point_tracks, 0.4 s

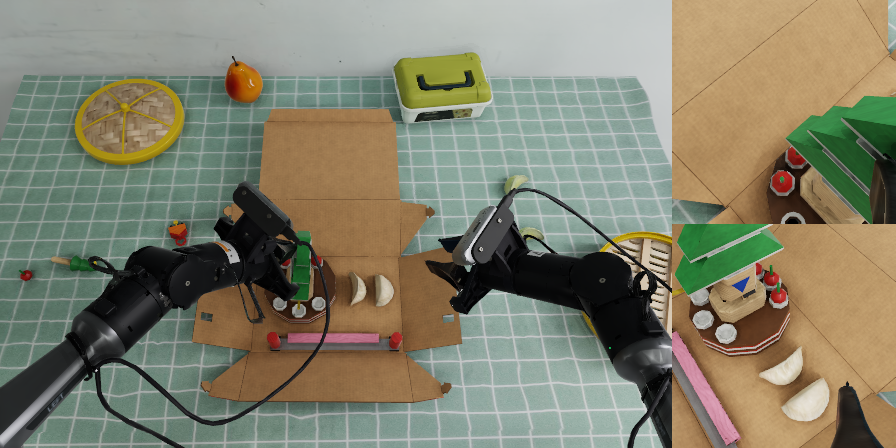R 148 45 719, -64 -11 76, 58 -71 39, 35. L -70 37 734, 50 -8 86, 70 63 -34, 0. Camera 851, 0 -47 -88
0: (520.2, 271.1, 0.628)
1: (431.9, 270.7, 0.709)
2: (451.8, 241.5, 0.730)
10: (230.4, 262.1, 0.631)
11: (291.7, 254.5, 0.731)
12: (282.3, 245.4, 0.738)

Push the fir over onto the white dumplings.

0: (520.2, 271.0, 0.628)
1: (431.9, 270.6, 0.709)
2: (451.8, 241.6, 0.730)
10: (255.8, 259.0, 0.630)
11: (314.0, 249.9, 0.730)
12: (304.3, 241.0, 0.736)
